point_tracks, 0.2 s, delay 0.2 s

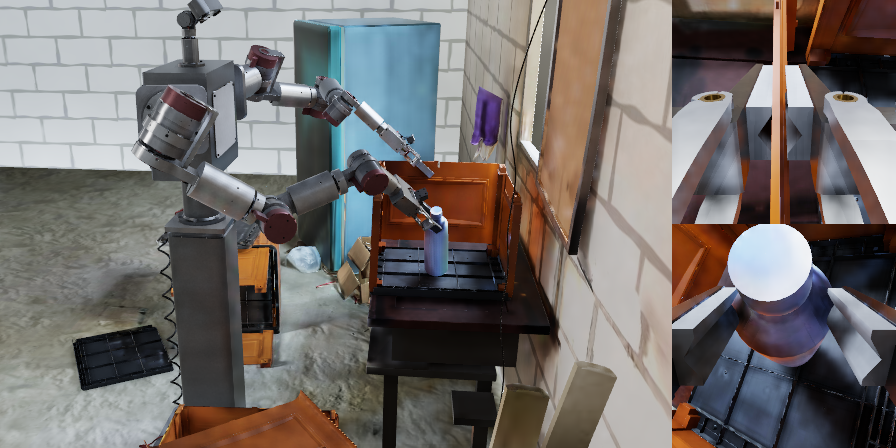R 270 -9 1895, 61 40 68, 23 73 -64, 50. L 300 -169 2222, 74 67 10, -11 26 -96, 5. Camera 851, 0 -94 -34
0: (410.5, 202.2, 1.814)
1: (429.7, 211.6, 1.918)
2: (437.8, 230.0, 1.873)
10: (401.6, 146.8, 2.210)
11: (428.6, 172.7, 2.210)
12: (428.5, 171.2, 2.234)

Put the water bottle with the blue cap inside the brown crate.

0: (410.4, 202.5, 1.813)
1: (428.6, 209.2, 1.924)
2: (439.0, 233.0, 1.866)
10: (401.6, 146.9, 2.210)
11: (428.6, 172.6, 2.213)
12: (428.5, 171.4, 2.232)
